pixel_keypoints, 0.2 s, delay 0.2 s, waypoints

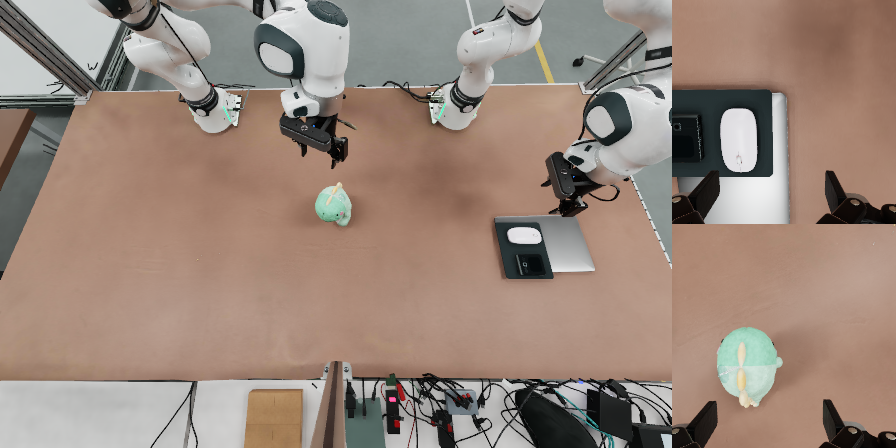R -49 -177 733, -10 51 85, -90 -42 14, 90. L 654 -75 801, 4 32 95, 1 -95 32, 89. Camera 935, -2 -34 -94

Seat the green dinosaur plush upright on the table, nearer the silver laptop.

R482347487496413489464392488 L743436501704438503714490498
